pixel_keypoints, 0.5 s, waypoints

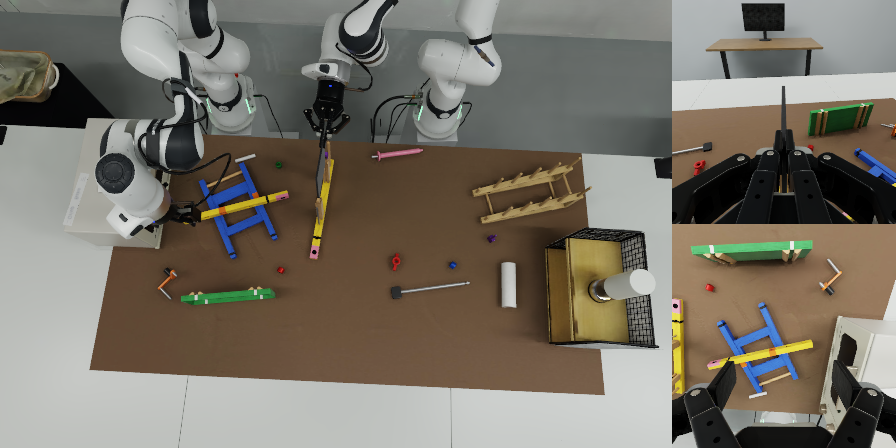R -398 -1 1125, -1 28 96, -100 4 -2, 87. L -36 -218 1218, -15 99 -1, -99 -15 5, 6. Camera 1449, 0 -27 -96

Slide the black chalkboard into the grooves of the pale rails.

R324477500364498500318501500 L495318507484382508491383508
